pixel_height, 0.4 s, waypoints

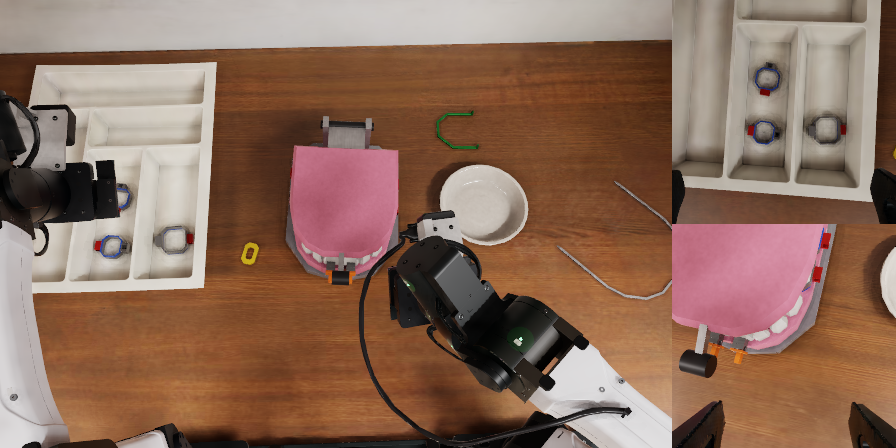R 112 711 209, -19 80 57, 98 10 19, 60. L -327 642 296, -10 88 46, 99 6 9, 93. Camera 906, 1 93 36, 100 -1 0

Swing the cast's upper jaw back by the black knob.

R345263200487526488499 L040142309496505493500
